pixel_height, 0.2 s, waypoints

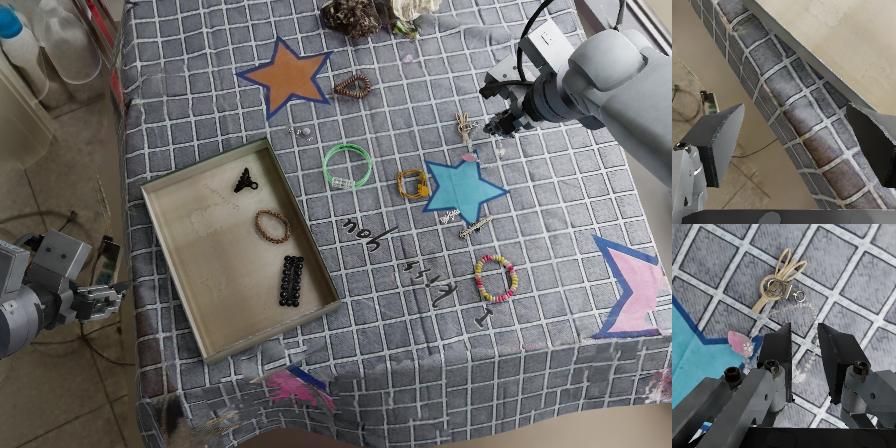R 247 936 523, -24 93 28, 77 1 64, 19. L -307 851 251, 20 85 49, 92 0 -38, 69. Camera 972, 0 93 36, 100 0 0

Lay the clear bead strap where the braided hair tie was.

R493127016500487499501 L105275121500500500501
